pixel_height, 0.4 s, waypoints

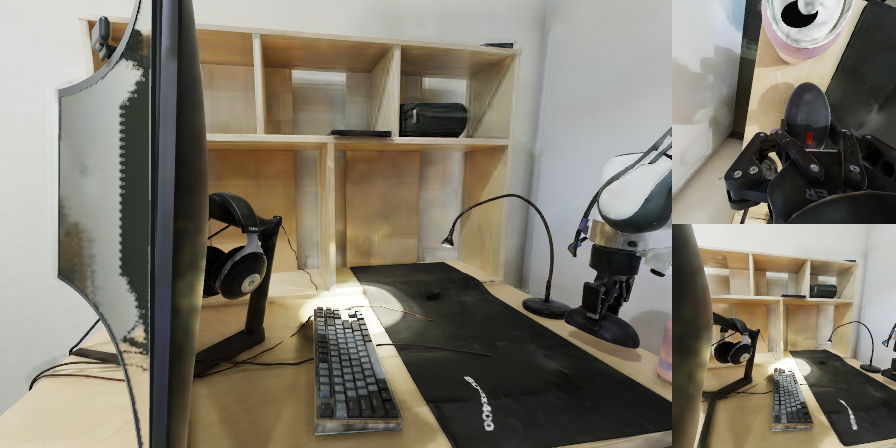R 565 307 585, 1 100 4, -91 2 -42, 63. Camera 375, 0 16 99, 100 0 0

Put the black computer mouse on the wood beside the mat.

R604322053495522501460
